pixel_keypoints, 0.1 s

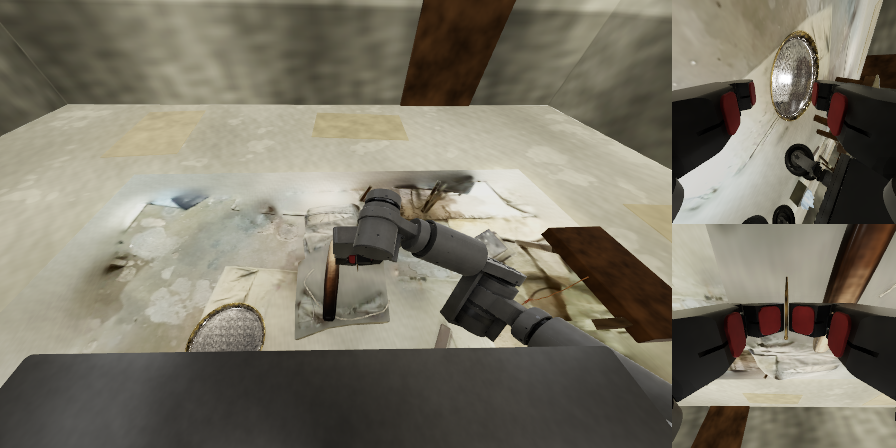R 76 138 795, -2 39 92, -100 -1 -2, 1. L -572 539 702, 41 -3 91, 38 -90 -20, 106. Base. Camera 1007, 2 -67 -74

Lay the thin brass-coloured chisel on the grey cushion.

R524542500525555500515555500 L277793500331725501322764498 B500500500
